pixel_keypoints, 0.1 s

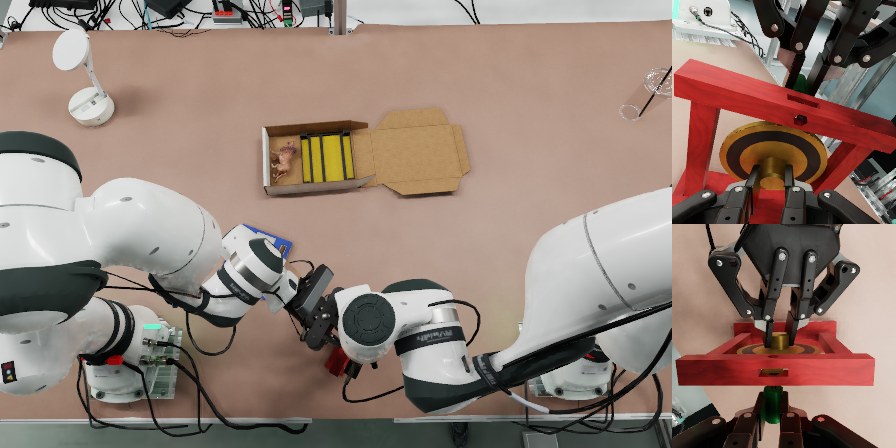R 59 266 846, 3 39 92, 48 -81 33, 16. L 14 266 920, 68 69 23, -46 65 -60, 24. Camera 1037, -1 -34 -94

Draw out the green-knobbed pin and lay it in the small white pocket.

R544687494537697501540684494 L470618502503672511508662495
